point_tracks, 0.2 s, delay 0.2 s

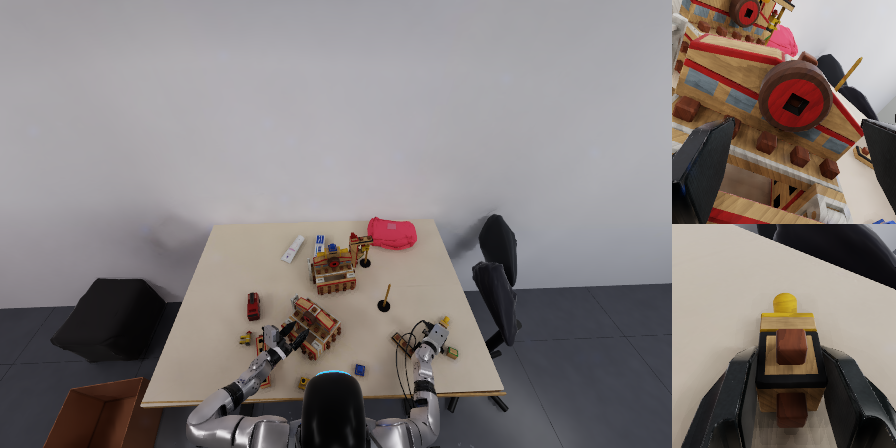R 392 394 986, 64 -33 69, 75 47 -47, 31. L -121 347 881, 64 -54 54, 67 5 -74, 72. Camera 1004, 1 -70 -72
0: (427.8, 350.4, 0.903)
1: (434.4, 324.7, 0.998)
2: (447.1, 333.7, 0.974)
10: (272.2, 356.8, 0.816)
11: (308.0, 332.4, 0.847)
12: (292.5, 323.1, 0.915)

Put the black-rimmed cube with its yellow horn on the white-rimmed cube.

0: (428.2, 349.6, 0.898)
1: (438.8, 326.6, 0.985)
2: (443.8, 330.2, 0.976)
10: (272.2, 356.9, 0.816)
11: (308.0, 332.4, 0.847)
12: (292.4, 323.1, 0.915)
